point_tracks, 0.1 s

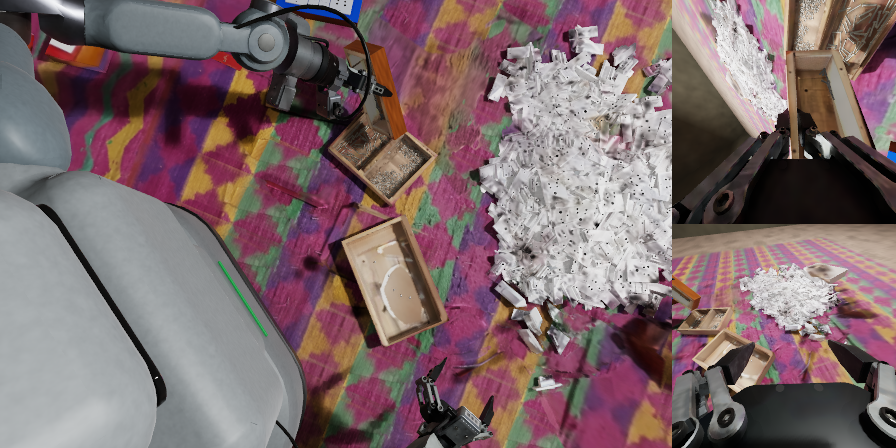R 232 266 986, 52 -56 64, 77 64 -6, 101. L 96 -249 1077, 74 13 66, -57 -40 72, 10. Camera 1233, 0 -8 -100
0: (441.7, 431.7, 0.909)
1: (442.1, 353.9, 0.989)
2: (496.7, 399.6, 0.982)
10: (340.1, 74.0, 0.998)
11: (381.4, 91.2, 1.088)
12: (391.4, 95.0, 1.066)

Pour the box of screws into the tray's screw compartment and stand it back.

10: (341.2, 73.8, 0.998)
11: (384.5, 91.3, 1.084)
12: (391.1, 93.9, 1.069)
